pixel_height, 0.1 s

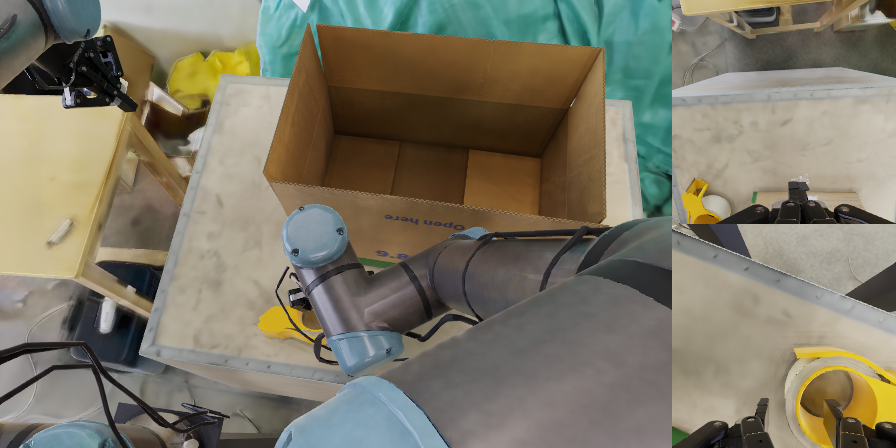R -66 812 212, 0 100 0, -98 0 -21, 48. L -369 573 466, 29 96 -6, 20 0 98, 1. Camera 889, -8 91 40, 100 8 0

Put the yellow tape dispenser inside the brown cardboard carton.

R338305068500500500499 L126104316500500500499
